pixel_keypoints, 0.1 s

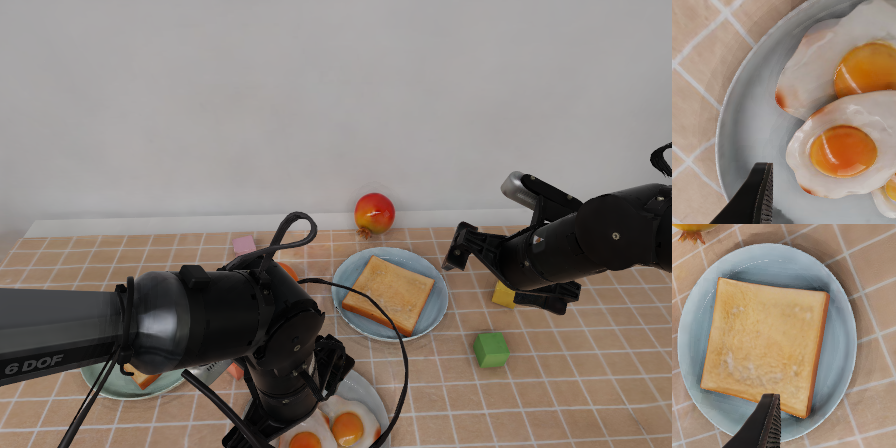R 191 68 527, -18 30 94, 90 43 3, 96. L -43 219 466, 4 70 72, 63 -57 53, 95. Camera 544, 1 -73 -68

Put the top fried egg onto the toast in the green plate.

R713548500608551500693612499 L449723501497732503425857500
